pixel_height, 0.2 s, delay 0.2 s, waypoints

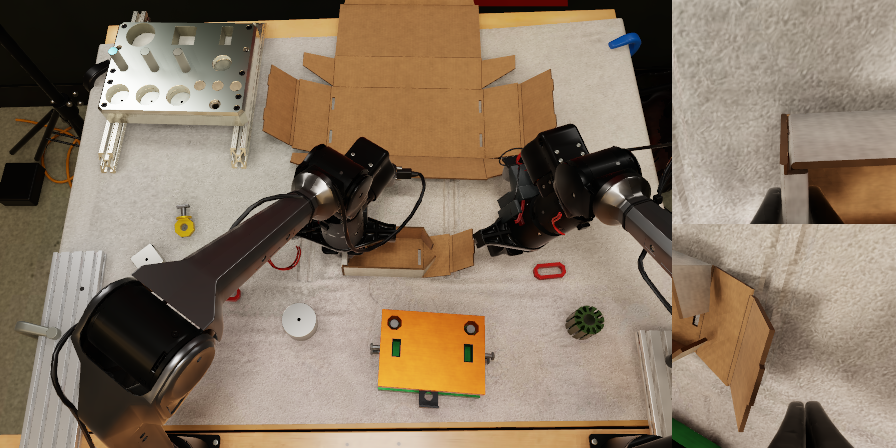R 176 784 275, -34 94 0, 90 32 29, 0. L -39 818 288, -1 100 -1, 100 1 -5, 8. Camera 853, -6 93 37, 100 7 0

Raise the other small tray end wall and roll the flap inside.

R491250046493522501500 L345249034500500499492
